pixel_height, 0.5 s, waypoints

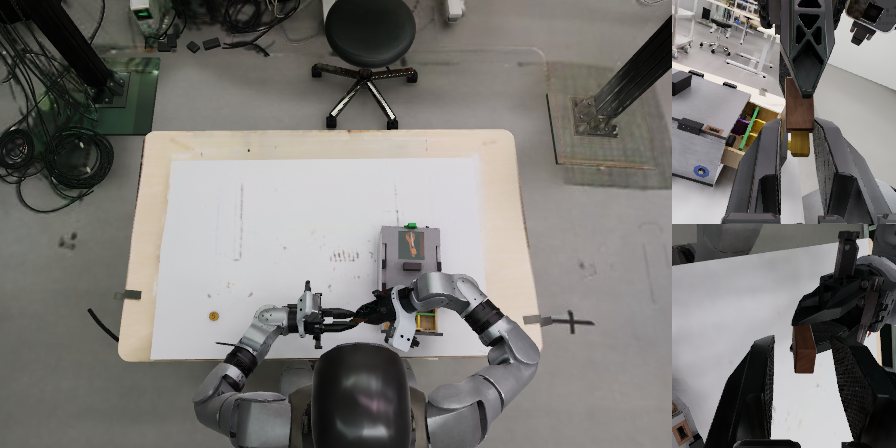R 65 959 111, -72 66 -22, -69 -69 22, 30. L 43 969 109, 100 -5 2, 0 -34 -94, 15. Camera 1115, 1 95 31, 100 -1 0

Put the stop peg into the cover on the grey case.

R360318156501500502499 L353320145500500500485
